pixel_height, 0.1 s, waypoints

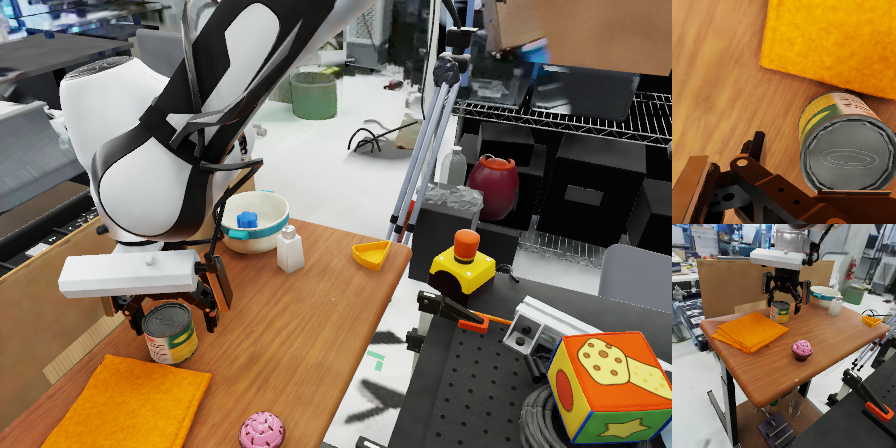R -214 468 454, 2 100 -1, -100 2 -3, 89. Camera 507, 0 55 84, 100 0 0

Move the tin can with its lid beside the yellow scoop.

R170332031502499502458
